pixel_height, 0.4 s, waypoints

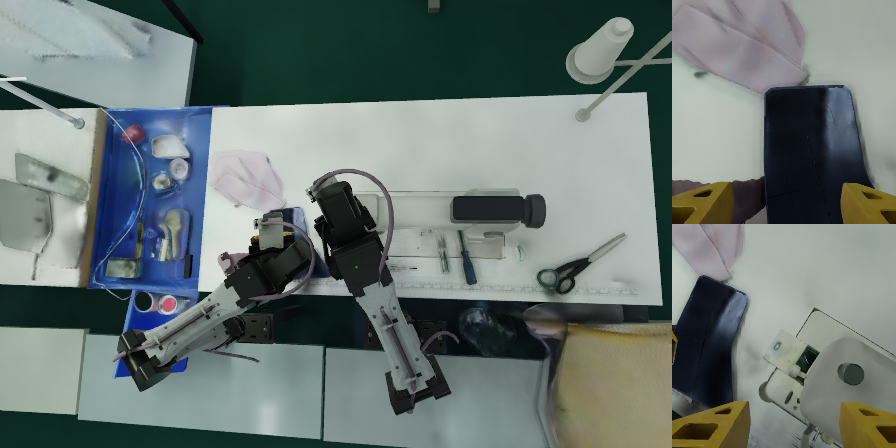R -119 845 139, -30 86 42, 86 5 51, 36. L -291 979 107, -21 77 60, 98 19 10, 43. Camera 1151, -14 98 14, 99 14 0

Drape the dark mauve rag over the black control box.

R337213306500500500499 L297244105499464505501
